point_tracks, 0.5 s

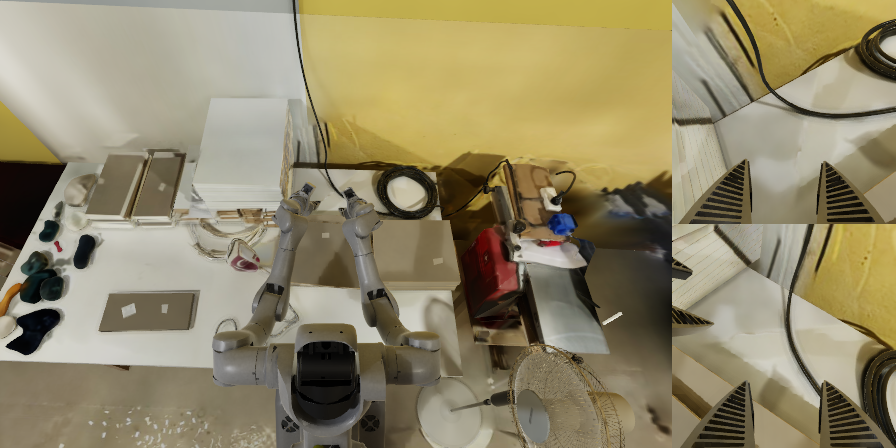R 55 -79 1554, -16 -16 97, 86 -51 5, 71. L -109 -112 1581, 19 -22 96, 83 55 -4, 71. Camera 1454, 1 -50 -86
0: (354.9, 208.8, 1.438)
1: (339.8, 210.8, 1.552)
2: (358.1, 199.8, 1.557)
10: (303.0, 202.5, 1.466)
11: (319.4, 203.8, 1.579)
12: (301.9, 192.2, 1.583)

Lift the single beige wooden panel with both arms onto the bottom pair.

0: (353.6, 204.2, 1.493)
1: (338.7, 205.4, 1.607)
2: (356.6, 194.6, 1.610)
10: (303.2, 203.7, 1.486)
11: (319.4, 205.2, 1.599)
12: (302.0, 193.7, 1.603)
